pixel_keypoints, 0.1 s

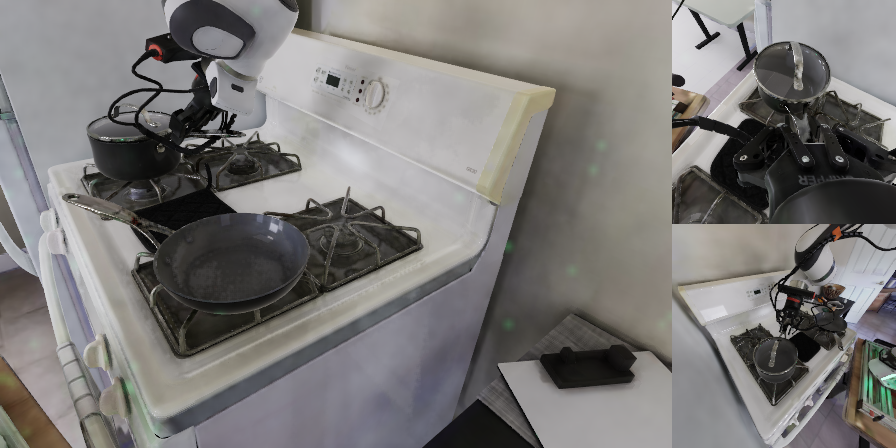R -290 -173 810, -63 44 64, 40 -52 76, 40. Camera 423, 4 -85 -52

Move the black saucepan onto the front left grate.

R378315494340385490363366499
